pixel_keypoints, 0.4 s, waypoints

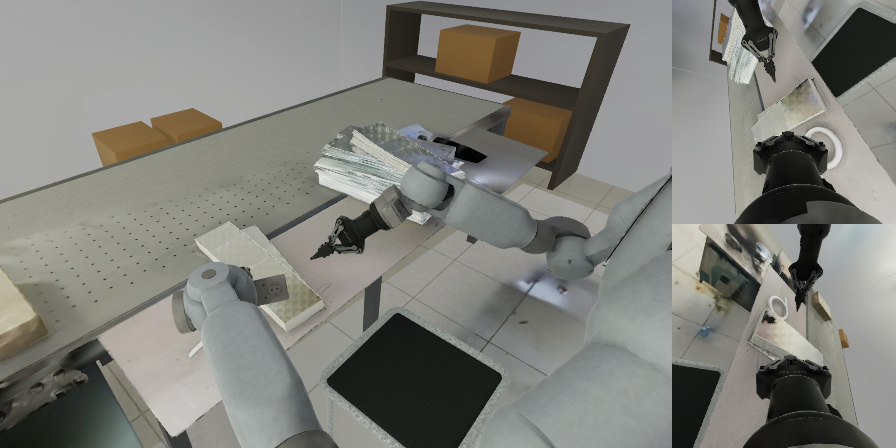R -51 76 939, -80 51 31, -56 -82 -10, 0. L -174 133 849, -6 9 99, 21 97 -7, 0. Camera 688, 0 -82 -57

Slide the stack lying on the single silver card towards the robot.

R518521513478565511473556512 L406616512416616510414602510
